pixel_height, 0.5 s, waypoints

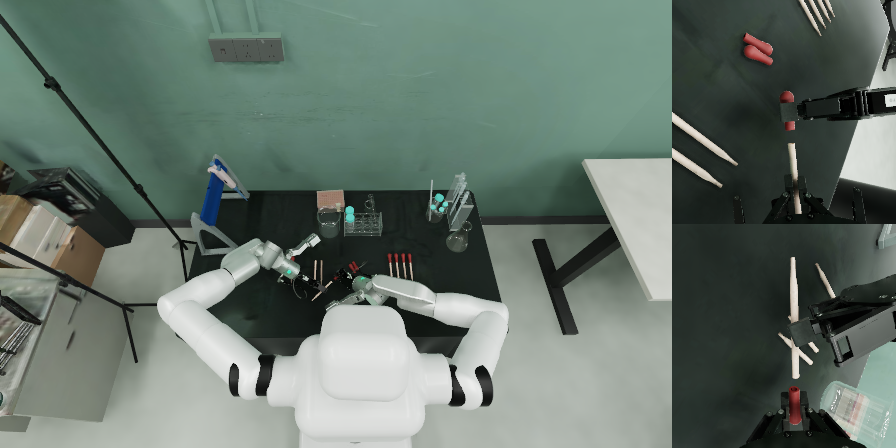R -4 1224 529, -53 68 51, -49 -73 48, 11. L -62 1220 480, 67 72 -18, 54 -65 -54, 5. Camera 1283, -1 85 53, 100 1 0

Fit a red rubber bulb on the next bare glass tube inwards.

R336277061500500500489 L322288063500500500495
